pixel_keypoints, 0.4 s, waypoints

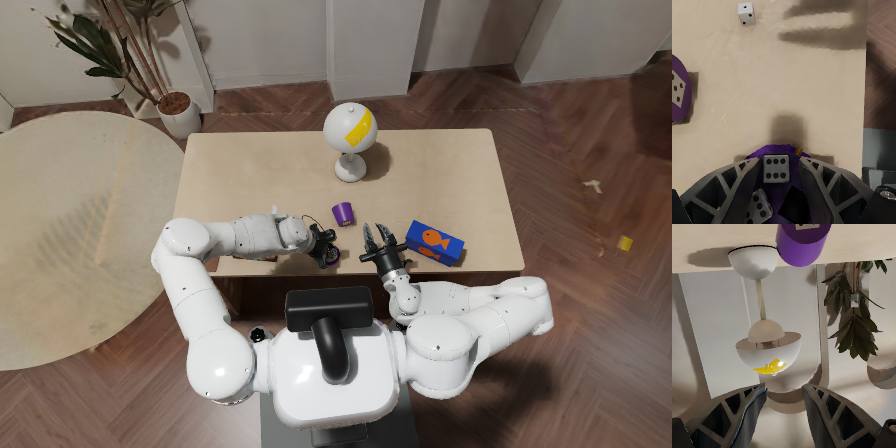R 111 5 1221, -32 -86 40, -94 23 -25, 33. L -12 89 1337, 51 25 82, 23 88 -41, 27. Camera 1251, 0 -47 -88

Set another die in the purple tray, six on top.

R554559496549502497530510495 L475527491497546493495531490
